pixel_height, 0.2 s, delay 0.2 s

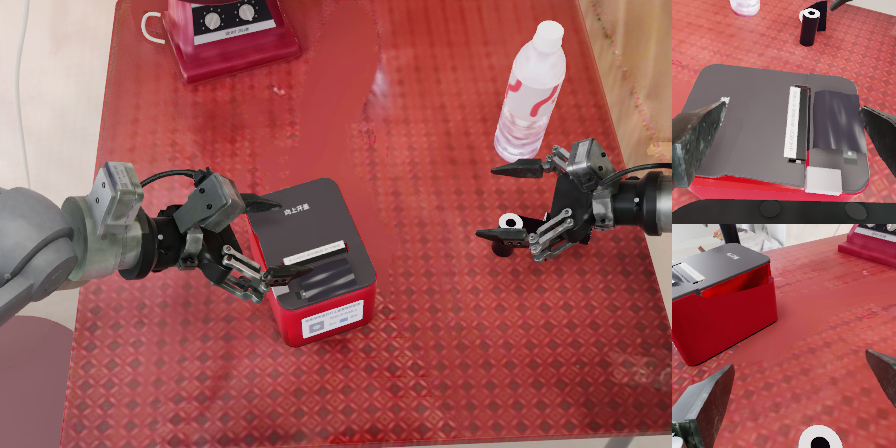R 177 812 541, -87 40 27, 29 -3 96, 88. L -47 772 468, 78 52 35, 41 -1 -91, 87. Camera 914, 0 85 53, 100 0 0

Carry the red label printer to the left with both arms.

R442220088498484495499 L235250130501506499501
